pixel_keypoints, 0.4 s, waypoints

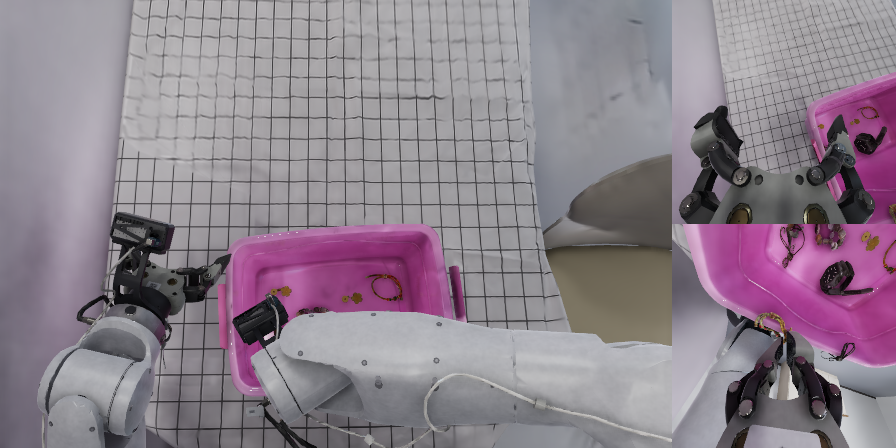R -39 234 752, -6 37 93, 83 -50 25, 4. L -221 31 757, 15 -62 77, 97 22 -2, 121. Camera 996, 4 -23 -97

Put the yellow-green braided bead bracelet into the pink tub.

R468733403461747420472733420
